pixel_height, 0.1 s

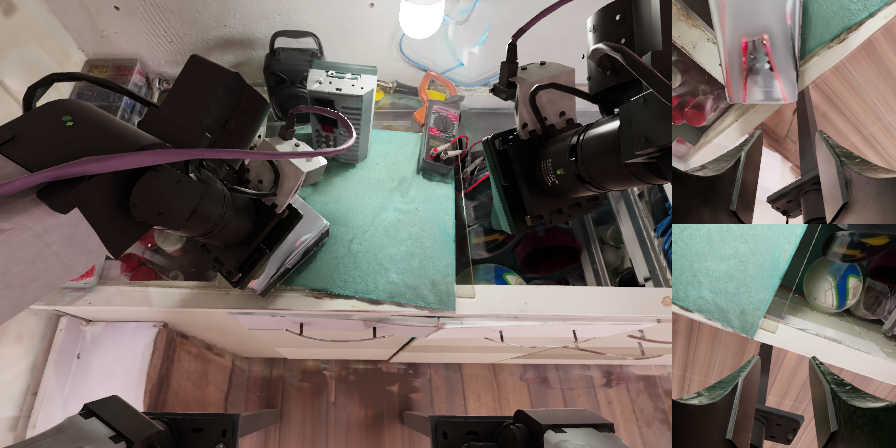R 201 390 198, -13 91 39, 95 0 33, 40. L -118 424 158, 20 95 23, 72 1 -69, 44. Camera 567, -2 90 43, 100 2 0

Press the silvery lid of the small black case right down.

R514211176 L242257156499501499526
